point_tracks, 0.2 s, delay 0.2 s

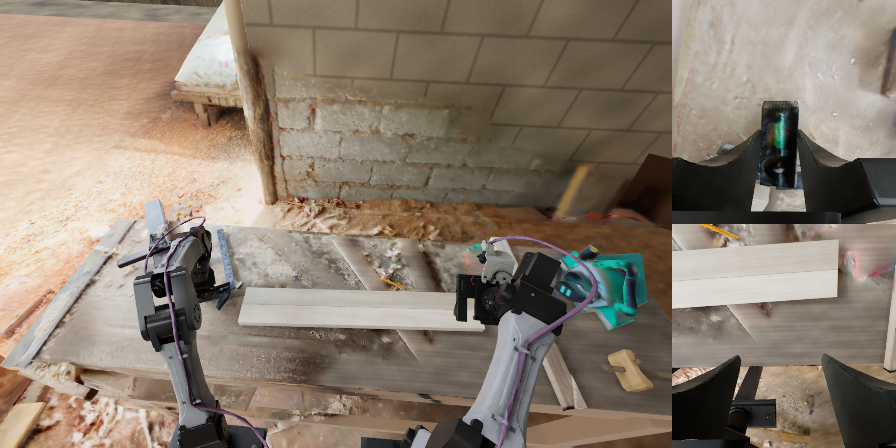R 331 208 689, 2 14 99, 100 7 -3, 86. L -417 225 935, -36 74 58, -40 -68 62, 37. Camera 894, 3 -67 -75
0: (502.6, 321.4, 0.570)
1: (452.4, 309.6, 0.691)
2: (497.6, 313.3, 0.687)
10: (210.9, 269.8, 0.866)
11: (205.9, 286.6, 0.953)
12: (208.0, 301.2, 0.918)

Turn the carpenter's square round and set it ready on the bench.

0: (502.6, 321.4, 0.570)
1: (452.2, 309.7, 0.691)
2: (497.7, 313.4, 0.687)
10: (212.1, 275.1, 0.877)
11: (207.5, 295.6, 0.953)
12: (208.5, 300.7, 0.941)
